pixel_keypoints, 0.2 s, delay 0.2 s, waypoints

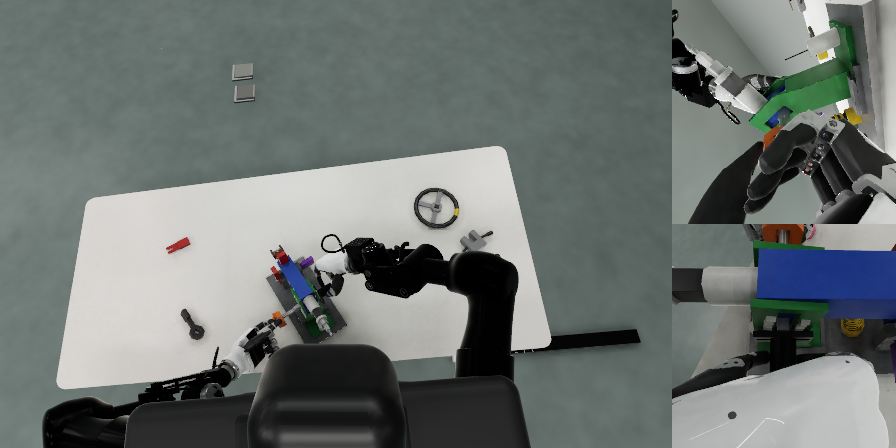R -28 169 1155, -36 79 49, -50 -61 62, 21, tips -36 124 220, -31 162 204, -40 120 159, -60 125 150, -80 130 142. L -139 237 1127, 66 -73 17, -19 6 98, 38, tips 36 116 225, 31 172 207, 41 123 159, 61 128 151, 82 135 145. Camera 1224, -2 -41 -91

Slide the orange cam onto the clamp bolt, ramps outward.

R506545500491604506487595495t500499500i500500500m500500500l500500500 L413698501445641484446642518t500500500
